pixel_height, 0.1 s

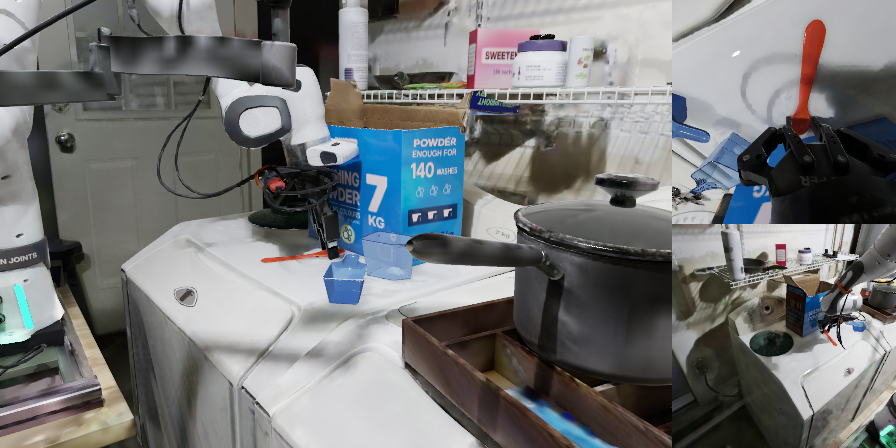R -11 294 985, 20 98 5, -28 0 96, 35. Camera 307, 0 24 97, 100 0 0

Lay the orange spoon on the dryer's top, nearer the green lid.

R329250011500500501465
